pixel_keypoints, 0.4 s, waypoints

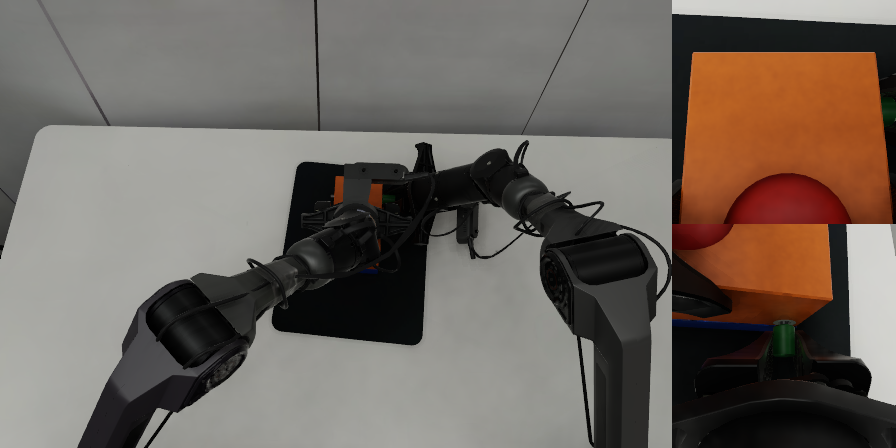R 97 -41 1043, -59 11 80, 7 -98 18, 15. L 34 -16 987, 5 -17 98, 100 4 -4, 77. Camera 952, 0 -44 -90

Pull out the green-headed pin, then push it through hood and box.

R608447498556489497558438501 L520506501558488500485484502
